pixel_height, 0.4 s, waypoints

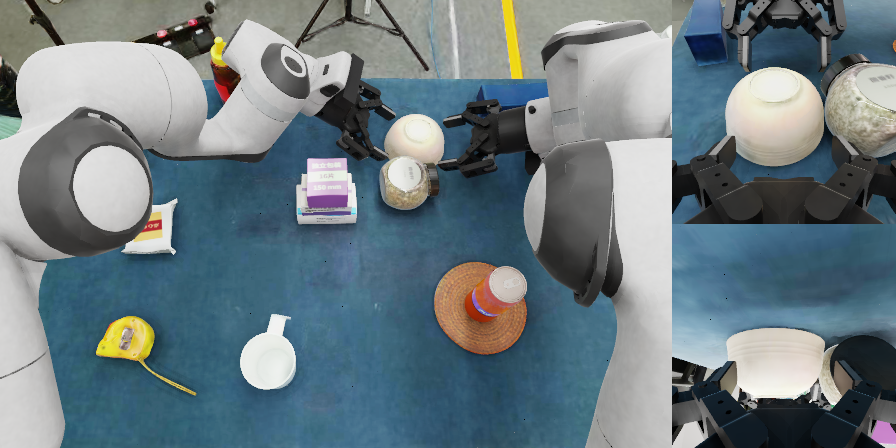R 207 789 483, -80 58 15, -19 0 -98, 85. L 99 797 505, 79 59 -16, -19 -2 -98, 85. Camera 831, 0 93 38, 100 0 0

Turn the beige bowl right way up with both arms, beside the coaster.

R443144023501500499501 L388137019501499498500
